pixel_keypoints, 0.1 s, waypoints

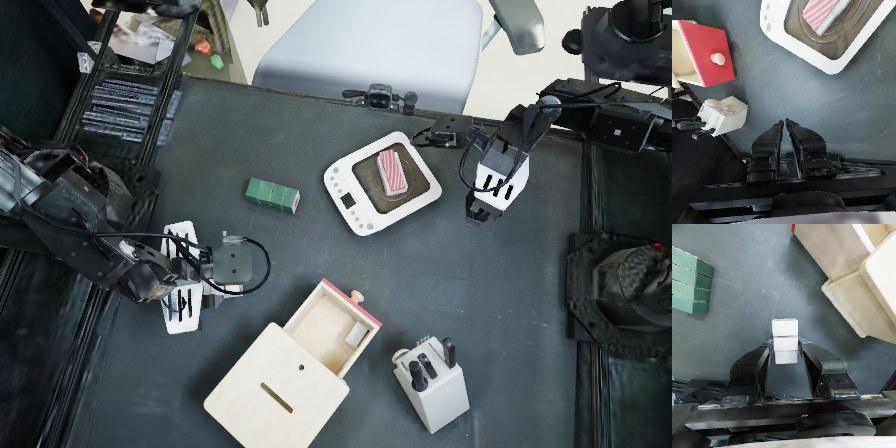R -191 96 668, 26 23 94, 12 96 -27, 36. L 211 -5 646, -20 59 78, 48 -64 61, 0. Camera 745, 0 -30 -96

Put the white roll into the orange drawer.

R333568368388565388385612390 L675415501636490501632502501
